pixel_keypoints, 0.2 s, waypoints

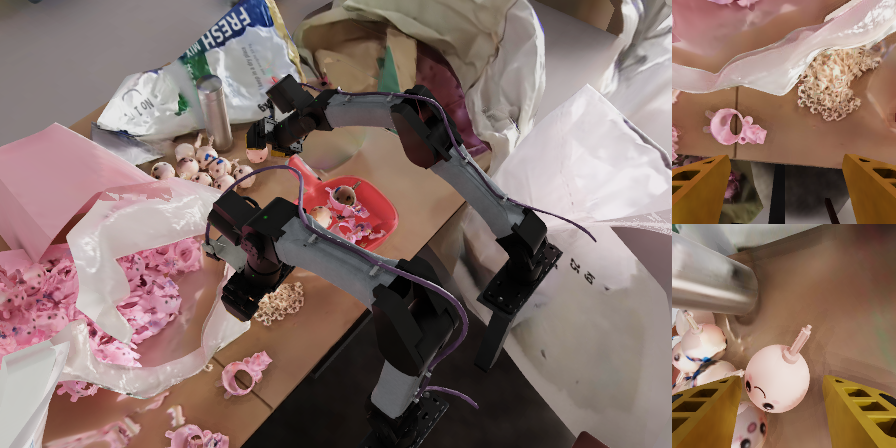R -172 -178 1513, -63 27 73, 77 15 62, 57. L -137 117 1116, -21 47 86, 55 -67 50, 75. Camera 1137, 0 -60 -80

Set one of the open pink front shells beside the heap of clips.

R458356497415380497442390498 L429557500439570501403633499
